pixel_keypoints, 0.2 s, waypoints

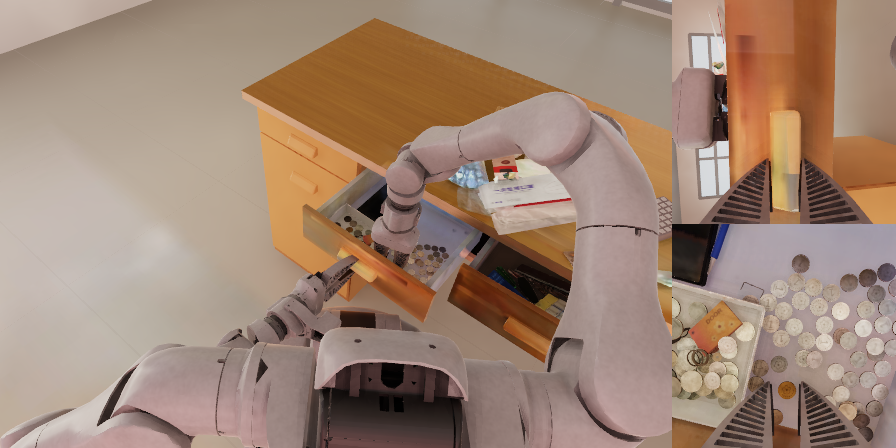R 130 106 1124, -3 64 77, 90 35 -25, 27. L 34 100 1082, 64 -46 62, -12 74 67, 30. Camera 917, 3 -67 -74

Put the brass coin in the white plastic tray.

R560520501546561500560569502 L481604500513572498516554503
